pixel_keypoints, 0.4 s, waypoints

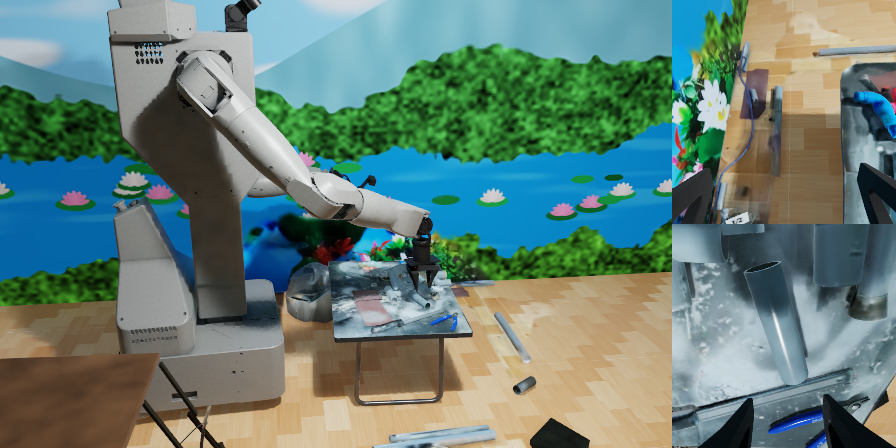R 282 201 1951, 6 96 27, 97 -12 20, 43. L 144 -56 2320, 75 51 41, 15 47 -87, 89. Base. Camera 936, 0 -94 -34

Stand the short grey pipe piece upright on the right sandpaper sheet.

R582532516575588507592581516 B500500500
